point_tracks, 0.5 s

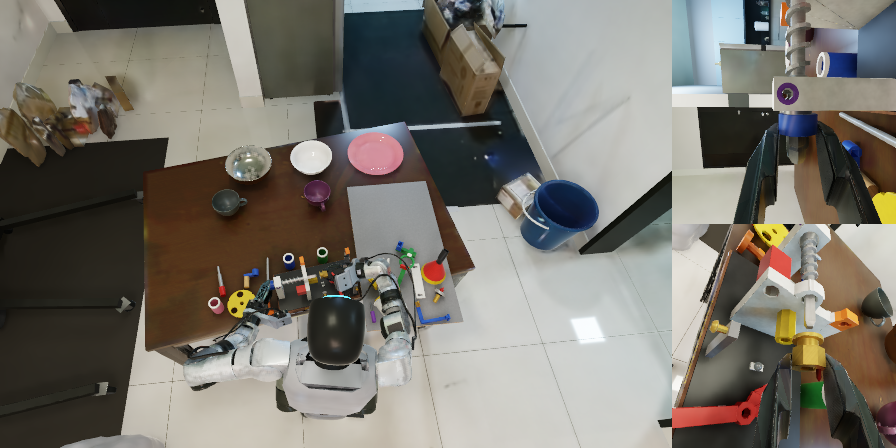R -29 155 1220, -91 14 39, -20 -97 -13, 23. L -205 189 1199, 32 -75 59, 1 62 78, 26. Camera 1235, 0 -51 -86
0: (362.9, 270.1, 1.173)
1: (328.2, 280.2, 1.223)
2: (325.4, 267.2, 1.217)
10: (251.6, 320.7, 1.128)
11: (270.1, 289.5, 1.217)
12: (268.0, 282.1, 1.181)

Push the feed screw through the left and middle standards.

0: (362.9, 270.1, 1.174)
1: (327.7, 278.4, 1.222)
2: (325.7, 269.0, 1.218)
10: (252.9, 320.6, 1.128)
11: (271.9, 288.4, 1.210)
12: (270.2, 283.0, 1.184)
